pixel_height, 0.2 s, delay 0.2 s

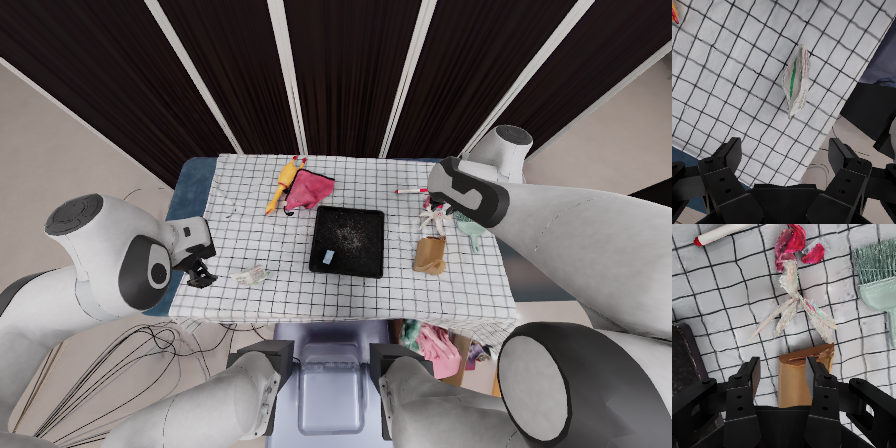R 360 662 329, 0 100 -2, 95 -1 -30, 40. L -344 588 124, 1 100 0, 43 0 -90, 75. Camera 852, 0 92 38, 100 0 0

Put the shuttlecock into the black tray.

R443201158501479501499 L209264264500500500501
